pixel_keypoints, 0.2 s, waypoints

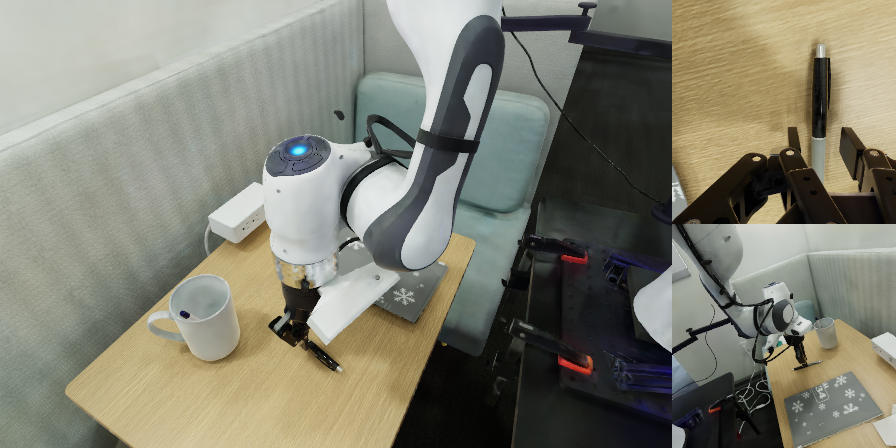R -39 181 648, 1 75 67, -70 48 -53, 35. Camera 604, 0 -74 -67

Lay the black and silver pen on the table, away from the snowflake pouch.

R468608520485657520459692517
